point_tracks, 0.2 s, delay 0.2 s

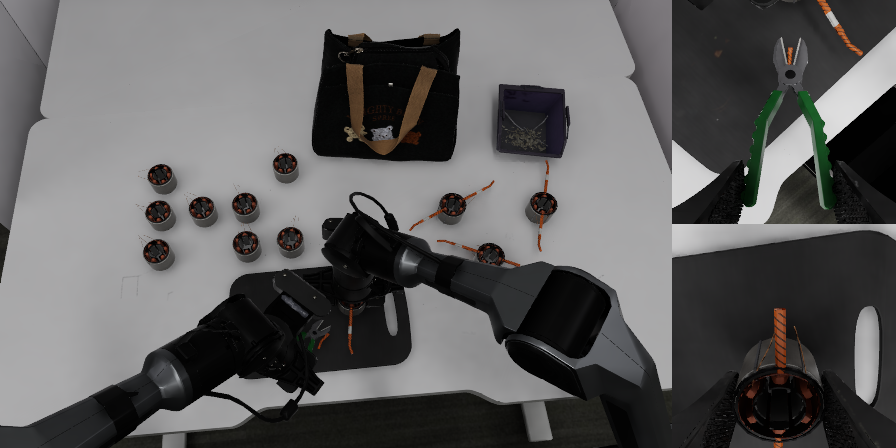R 25 115 887, 1 43 90, 100 4 -2, 46. L -69 180 769, 11 33 94, 78 56 -28, 48. Camera 897, -1 -44 -90
0: (353.6, 270.8, 0.779)
1: (330.8, 297.1, 0.888)
2: (373.0, 298.7, 0.887)
10: (265.3, 345.8, 0.656)
11: (304.3, 373.0, 0.759)
12: (266.4, 341.5, 0.779)

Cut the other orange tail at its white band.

0: (353.2, 271.5, 0.779)
1: (346.1, 295.0, 0.890)
2: (356.5, 302.8, 0.885)
10: (265.3, 345.8, 0.657)
11: (303.8, 372.6, 0.760)
12: (266.9, 341.9, 0.779)
